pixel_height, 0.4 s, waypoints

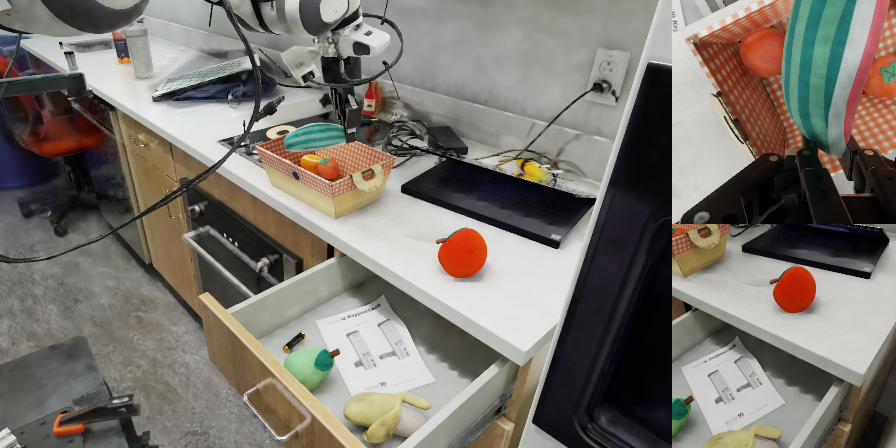R 24 342 932, 10 99 13, -30 -9 95, 22. Camera 695, 0 51 86, 100 0 0

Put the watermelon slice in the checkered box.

R352153306506542506478
